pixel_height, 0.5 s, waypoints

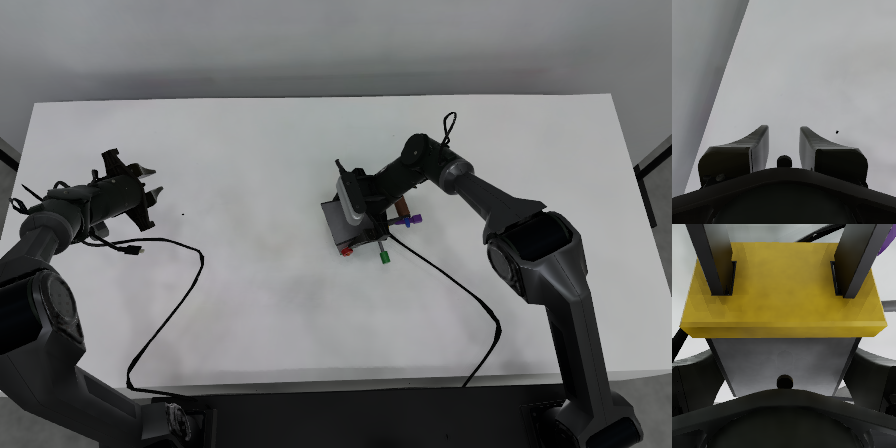R 4 868 360, -59 78 -20, 33 1 -94, 90. L -355 784 405, 17 77 61, 37 53 -76, 26. Camera 954, -2 93 38, 100 2 0

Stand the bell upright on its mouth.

R367243105514468468460 L151183170500500500499
